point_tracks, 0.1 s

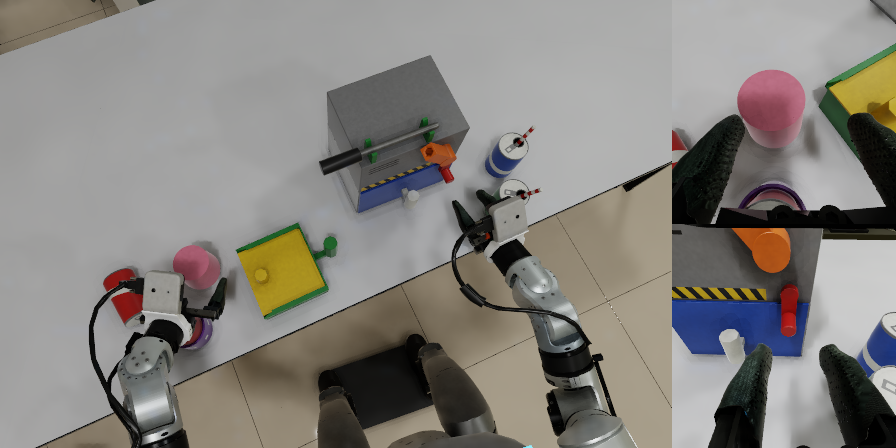R 216 -37 796, -39 -74 55, 91 -39 12, 34. L -219 92 769, 10 -54 83, 99 11 -5, 74. Camera 869, 0 -29 -96
0: (513.1, 259.0, 0.730)
1: (454.9, 207.6, 0.793)
2: (484.5, 194.8, 0.800)
10: (165.3, 339.8, 0.669)
11: (225.1, 286.4, 0.766)
12: (166.2, 279.6, 0.771)

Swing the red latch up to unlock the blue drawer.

0: (511.5, 257.4, 0.729)
1: (454.2, 205.2, 0.791)
2: (484.1, 192.8, 0.798)
10: (161.6, 335.7, 0.662)
11: (220.0, 279.7, 0.759)
12: (160.0, 274.7, 0.763)
